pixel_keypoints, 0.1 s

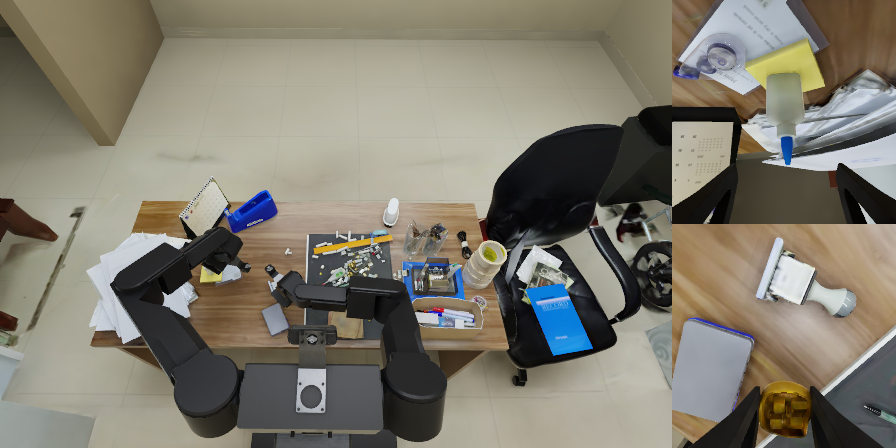R -164 248 1264, -15 40 90, 70 -61 38, 34. L -421 120 1267, -56 27 78, -34 79 -52, 68. Camera 1263, 0 -54 -84

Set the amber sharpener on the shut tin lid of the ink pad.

R441617485436635487445621484 L390541500371570498386534502
